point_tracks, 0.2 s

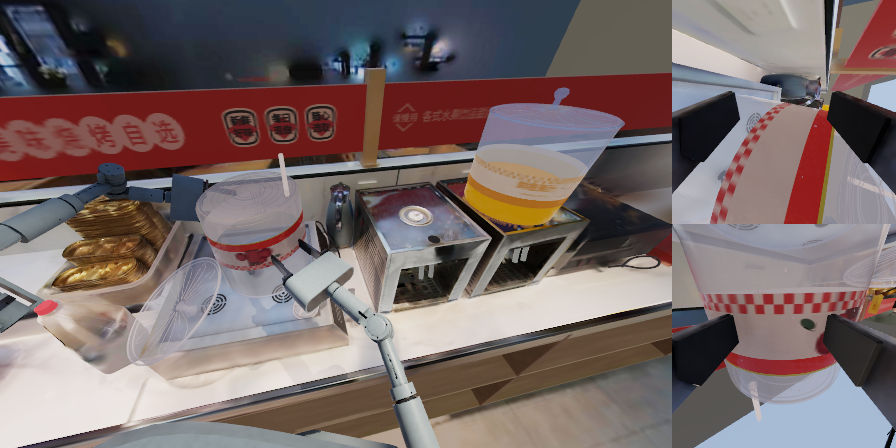R -132 81 642, -71 -43 56, -71 44 -55, 84. L -384 -71 829, 83 8 56, 36 -83 -42, 88. Base. Head 9 38. Camera 756, -1 -79 -61
0: (317.1, 276.4, 0.575)
1: (303.5, 243.7, 0.671)
2: (273.0, 262.5, 0.614)
10: (191.0, 199.9, 0.762)
11: (232.5, 191.0, 0.806)
12: (227.7, 216.8, 0.852)
base: (0.000, 0.000, 0.000)
head: (0.152, 0.663)

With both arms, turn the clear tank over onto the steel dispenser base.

0: (316.8, 276.1, 0.574)
1: (303.2, 243.4, 0.670)
2: (272.7, 262.2, 0.613)
10: (192.3, 200.6, 0.763)
11: (232.7, 196.7, 0.816)
12: (229.7, 212.7, 0.845)
head: (0.151, 0.663)
